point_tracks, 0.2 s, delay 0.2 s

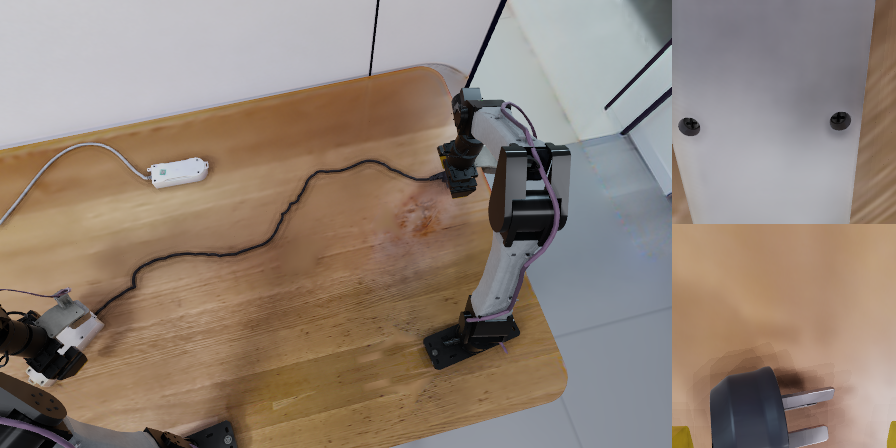R 278 -111 1016, 0 40 92, 17 91 -39, 69. L -566 257 870, 3 39 92, 83 51 -24, 89. Camera 942, 0 -37 -93
0: (465.0, 150.6, 0.906)
1: (446.0, 162.6, 1.033)
2: (456.1, 194.4, 0.998)
10: (21.1, 339.9, 0.760)
11: (80.5, 363.6, 0.857)
12: (45.2, 333.1, 0.884)

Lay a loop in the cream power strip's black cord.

0: (462.7, 154.6, 0.924)
1: (444.0, 164.6, 1.051)
2: (453.9, 196.1, 1.019)
10: (26.3, 340.2, 0.776)
11: (83.4, 362.3, 0.875)
12: (48.1, 332.4, 0.899)
